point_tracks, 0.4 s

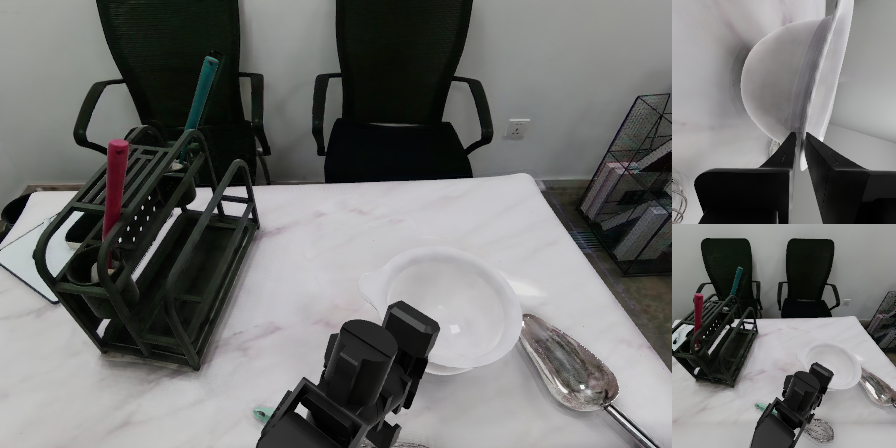R 115 180 552, 64 -11 76, 24 -91 -33, 6. Camera 642, 1 -71 -70
0: (369.8, 394.4, 0.461)
1: (418.0, 364.1, 0.556)
2: (423.7, 349.0, 0.548)

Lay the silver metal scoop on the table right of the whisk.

0: (366.8, 392.5, 0.437)
1: (423.8, 345.2, 0.523)
2: (427.2, 333.7, 0.514)
